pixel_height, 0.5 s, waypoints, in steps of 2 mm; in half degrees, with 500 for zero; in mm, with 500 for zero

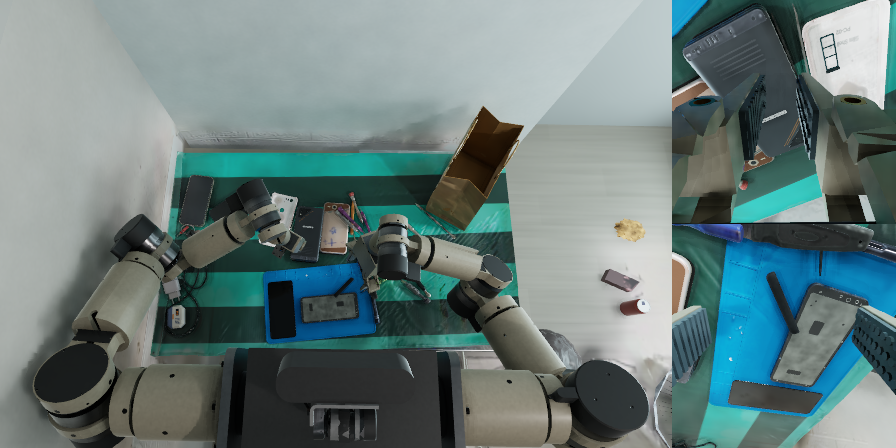R 62 1126 215, -19 97 -14, 41 -5 -91, 75. L -110 1130 310, 3 97 23, -86 -9 50, 18. Camera 1226, 1 95 30, 100 -1 0

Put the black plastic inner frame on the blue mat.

R373265025506556480501 L292239048500500500501
